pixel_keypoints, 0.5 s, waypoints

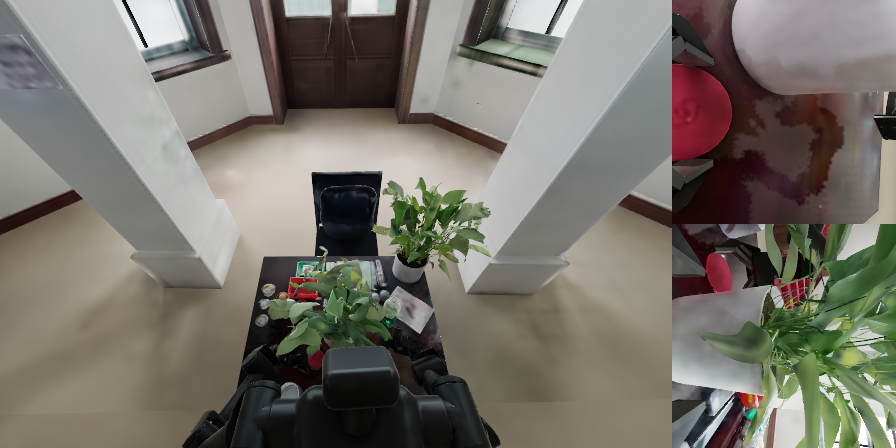R 114 467 1140, -94 -16 31, 33 -72 61, 107. L -82 587 1169, 72 40 57, 9 75 -65, 89. Camera 1284, -3 -65 -76

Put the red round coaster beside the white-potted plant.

R555676500 L460695506483725500482679510
